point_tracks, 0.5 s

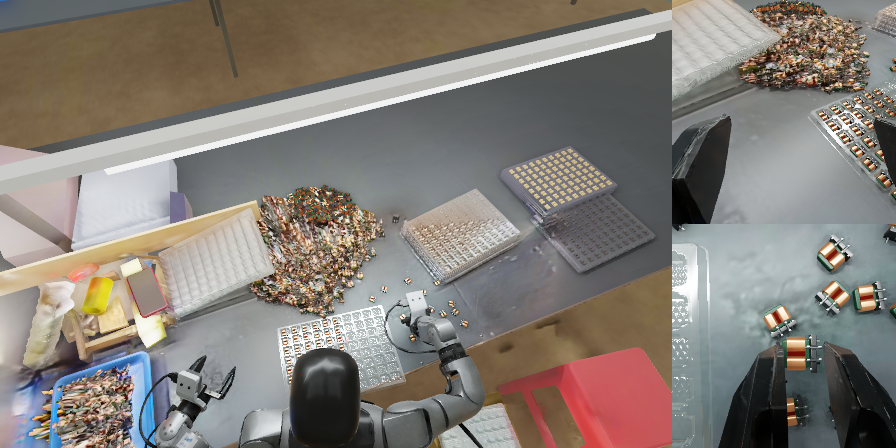R 227 286 1126, -9 9 99, 98 -19 11, 20. L -290 347 921, 34 -60 72, 94 21 -27, 80. Camera 1133, -1 -57 -82
0: (424.5, 326.2, 1.007)
1: (405.1, 320.6, 1.124)
2: (418.0, 317.7, 1.128)
10: (187.2, 412.2, 0.834)
11: (235.6, 371.6, 0.908)
12: (200.8, 358.9, 0.935)

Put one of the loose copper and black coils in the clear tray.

0: (395.4, 322.3, 0.999)
1: (381.7, 316.6, 1.117)
2: (388.1, 315.2, 1.119)
